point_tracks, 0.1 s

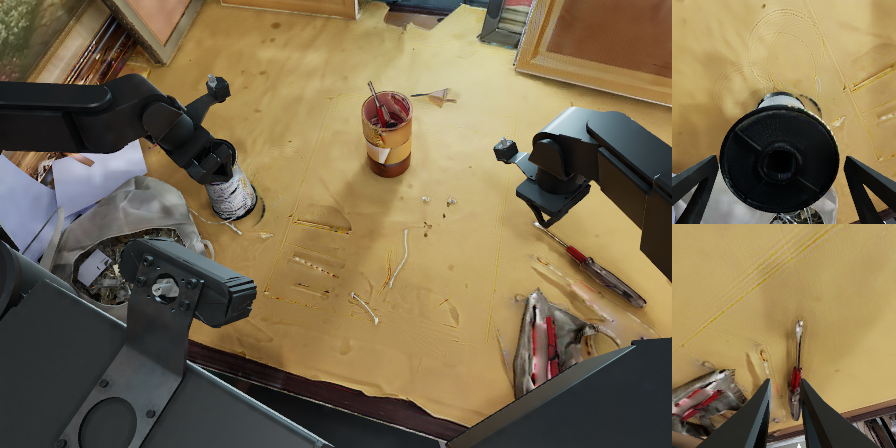R 335 -11 741, 23 58 78, 76 -60 23, 23. L -212 -108 785, 28 31 91, 69 59 -41, 99. Base. Camera 759, -11 -46 -88
0: (560.6, 164.8, 0.648)
1: (540.8, 225.1, 0.736)
2: (558.8, 208.7, 0.746)
10: (164.6, 122.6, 0.676)
11: (229.8, 178.9, 0.760)
12: (188.2, 140.6, 0.809)
base: (0.000, 0.000, 0.000)

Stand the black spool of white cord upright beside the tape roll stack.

0: (562.8, 164.6, 0.649)
1: (544.2, 225.3, 0.736)
2: (562.0, 209.1, 0.746)
10: (164.8, 122.7, 0.676)
11: (230.2, 179.1, 0.761)
12: (188.0, 140.4, 0.810)
